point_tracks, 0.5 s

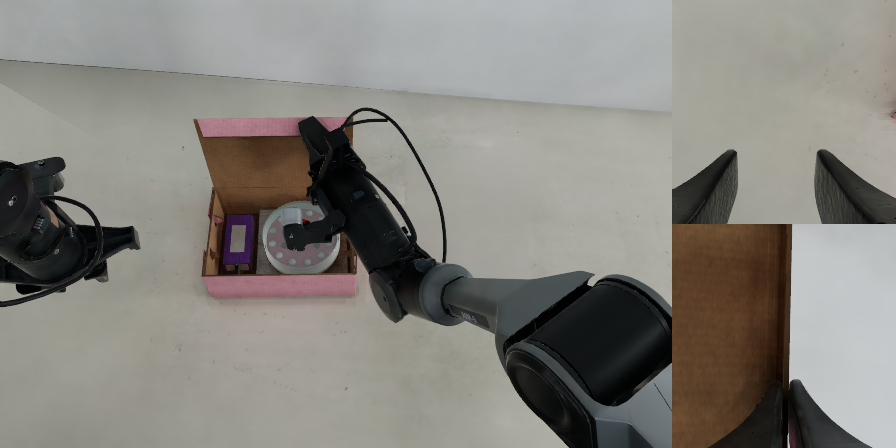R -32 -113 663, -47 -81 35, -1 -39 -92, 2. L -292 58 628, -5 38 92, 96 -23 15, 39. Camera 713, 0 -51 -86
0: (358.2, 210.1, 0.621)
1: (310.3, 135.4, 0.673)
2: (309.4, 125.3, 0.653)
10: (32.9, 237.1, 0.517)
11: (107.3, 268.8, 0.632)
12: (53.7, 281.2, 0.623)

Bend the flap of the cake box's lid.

0: (358.1, 210.6, 0.622)
1: (310.6, 142.2, 0.687)
2: (307.6, 120.0, 0.641)
10: (32.8, 237.1, 0.517)
11: (107.4, 268.9, 0.632)
12: (53.5, 281.3, 0.623)
